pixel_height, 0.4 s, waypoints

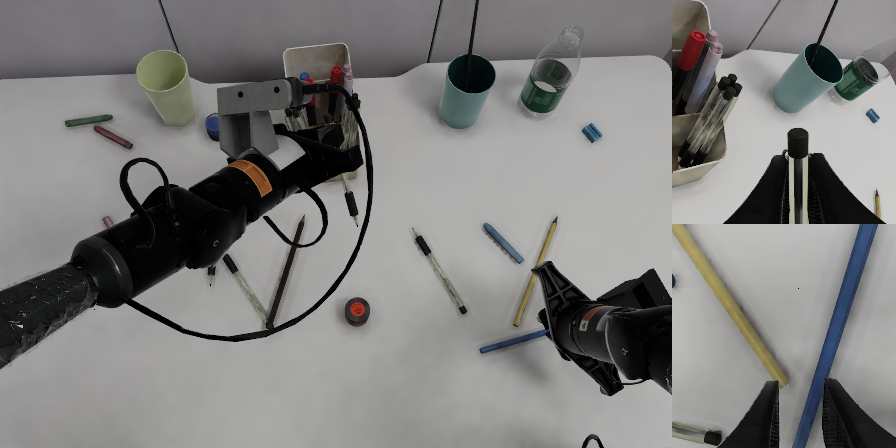R 274 777 193, -7 95 30, 48 29 -82, 17. L -7 606 362, 54 47 70, 80 -54 -26, 8. Camera 838, 0 92 39, 100 0 0

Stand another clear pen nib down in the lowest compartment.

R524315068522448492501 L330085267532494507492
